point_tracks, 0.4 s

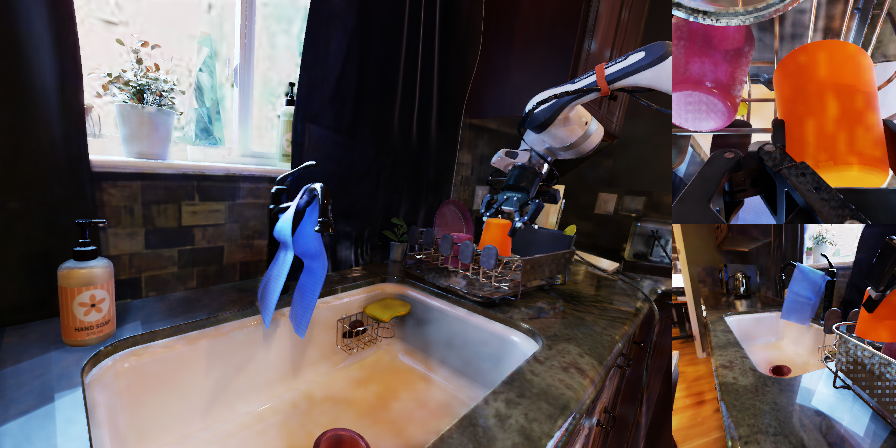R 403 19 808, -49 86 -14, 55 18 -82, 63. Camera 516, 8 -98 -18
0: (517.8, 191.0, 0.825)
1: (482.6, 228.5, 0.842)
2: (514.5, 235.2, 0.774)

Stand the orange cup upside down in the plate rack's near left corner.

0: (516.4, 197.3, 0.826)
1: (488.4, 236.3, 0.828)
2: (504.6, 240.1, 0.793)
